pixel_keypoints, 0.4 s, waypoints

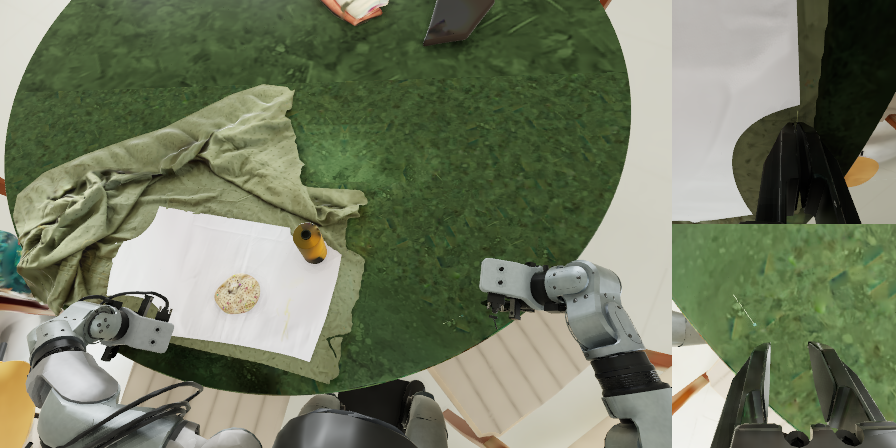R 262 119 623, -38 24 89, 24 -91 34, 26. L -359 208 703, 10 37 93, -23 91 -34, 1. Camera 712, -9 -36 -93

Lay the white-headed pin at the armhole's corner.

R693599515637636507634601506 L276650504317666504319654502
